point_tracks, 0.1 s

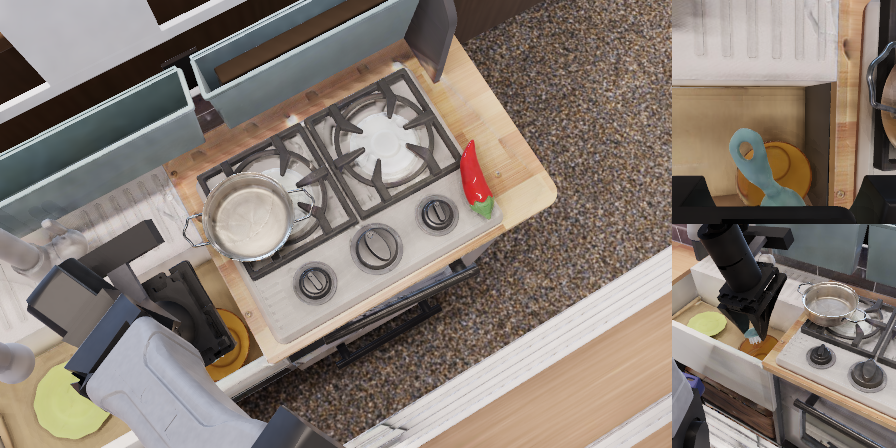R -139 135 760, 2 -5 100, 86 -51 -4, 37. Camera 767, 0 -24 -97
0: (181.8, 378.0, 0.640)
1: (186.2, 361.5, 0.761)
2: (230.8, 335.5, 0.759)

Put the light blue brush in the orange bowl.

0: (183.9, 377.5, 0.663)
1: (200.5, 349.3, 0.783)
2: (215.6, 340.3, 0.782)
